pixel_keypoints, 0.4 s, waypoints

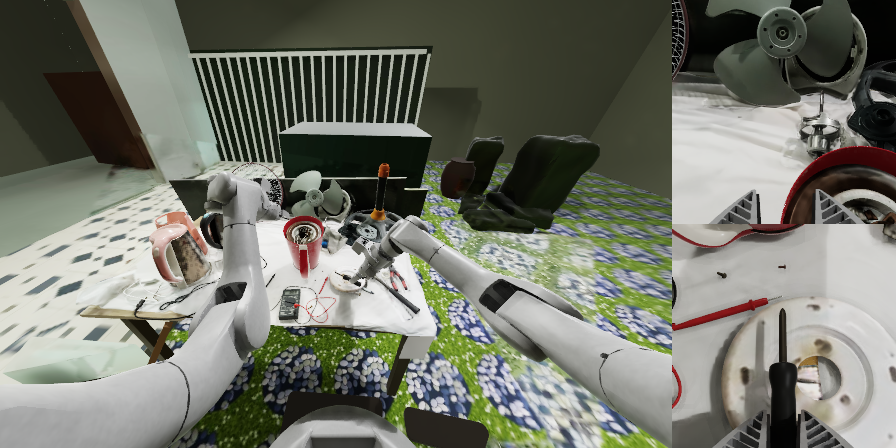R 72 227 846, -38 58 72, 60 -44 67, 17. L -213 -28 821, 18 13 98, 98 0 -18, 32. Base. Camera 711, 0 -84 -54

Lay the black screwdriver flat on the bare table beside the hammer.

R532559491516581497520576488 L432481500454490499440490501 B500500500
